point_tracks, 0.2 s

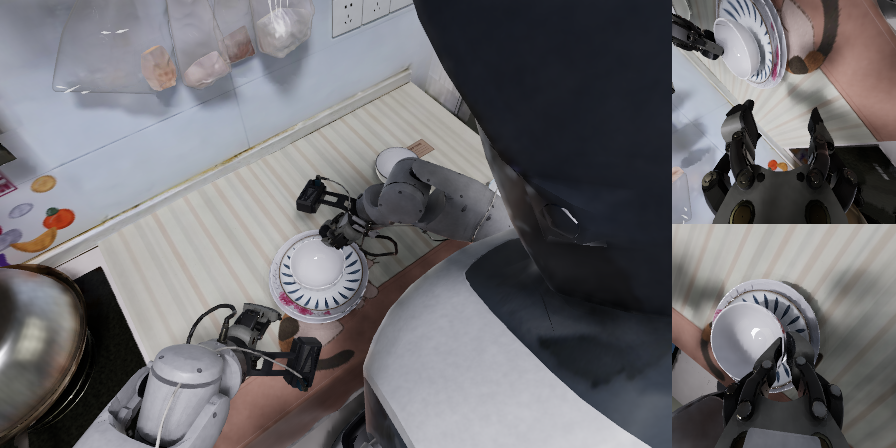R -21 35 847, -59 39 71, 33 -69 64, 5. L -129 186 674, 17 -3 99, -23 97 7, 69. Camera 815, 0 -54 -84
0: (361.7, 218.4, 0.761)
1: (324.2, 244.7, 0.839)
2: (328.2, 236.5, 0.855)
10: (229.6, 358.5, 0.555)
11: (254.4, 357.9, 0.677)
12: (265.9, 307.9, 0.671)

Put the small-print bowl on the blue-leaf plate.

0: (361.8, 218.6, 0.761)
1: (324.8, 244.1, 0.841)
2: (328.0, 237.4, 0.853)
10: (229.6, 358.4, 0.555)
11: (254.3, 358.0, 0.677)
12: (265.9, 307.7, 0.671)
